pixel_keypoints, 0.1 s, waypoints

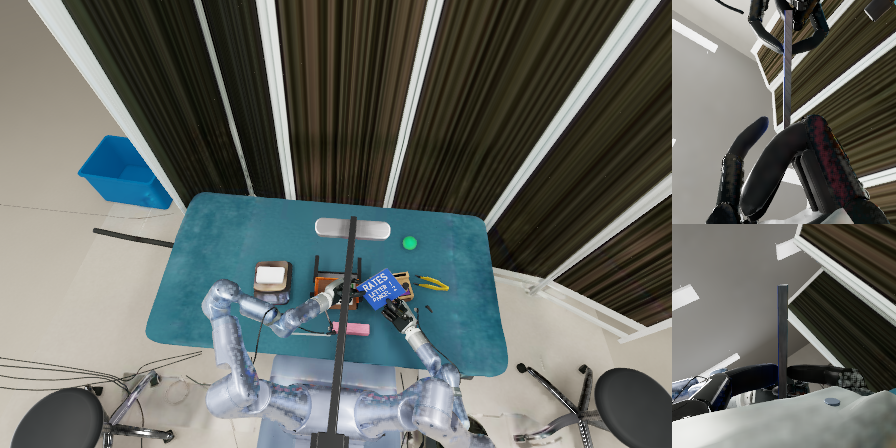R 178 260 1211, -55 -78 -30, 3 -37 93, 5, tips -7 97 109, -23 107 139, -25 78 85, -39 80 71, -56 81 63. L 99 230 1200, 93 -34 -16, 4 -34 94, 33, tips 32 92 122, 54 123 141, 40 78 77, 54 79 64, 69 81 54. Camera 1346, 2 -54 -84

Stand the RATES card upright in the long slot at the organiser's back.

R567646499551612504550608496t500500500i500500500 L496613500528595488527600514t496505491i498484495
